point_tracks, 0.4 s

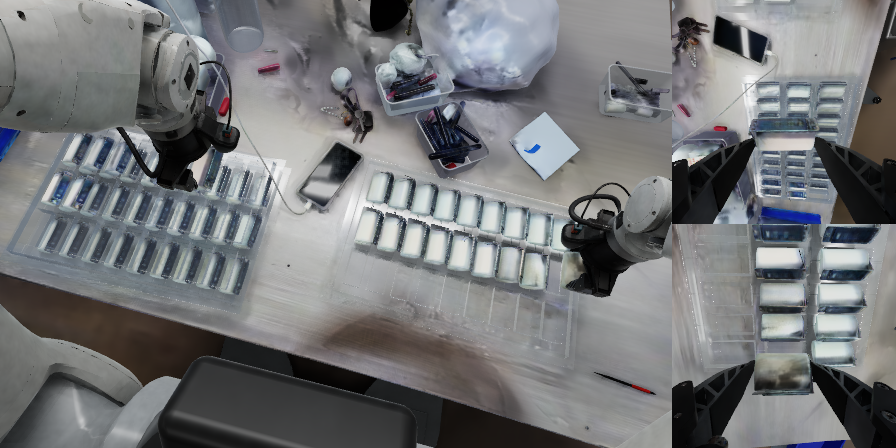R 440 79 746, 0 37 93, 28 -89 36, 68. L -221 -98 653, -8 27 96, -22 93 -28, 68. Camera 815, 0 -37 -93
0: (620.2, 246.4, 0.634)
1: (575.7, 290.4, 0.730)
2: (579.3, 245.4, 0.762)
10: (175.2, 125.1, 0.538)
11: (188.7, 187.9, 0.641)
12: (206.2, 138.5, 0.665)

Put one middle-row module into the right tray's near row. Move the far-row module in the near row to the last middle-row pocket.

0: (620.1, 246.4, 0.634)
1: (576.0, 287.2, 0.732)
2: (579.1, 248.5, 0.759)
10: (312.9, 155.9, 0.615)
11: (305.3, 200.2, 0.724)
12: (318.1, 161.5, 0.740)
